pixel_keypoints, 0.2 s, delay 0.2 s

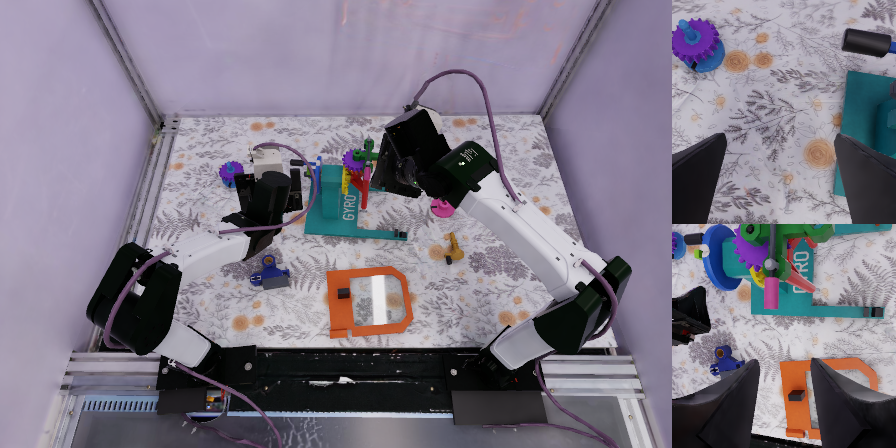R 95 -86 839, -22 -21 95, 94 21 26, 40. L -151 -77 1006, -11 -56 82, 99 -10 6, 80. Camera 965, -1 -51 -86

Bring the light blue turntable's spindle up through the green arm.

R571448500533430499563442501 L423464545444420539401430537
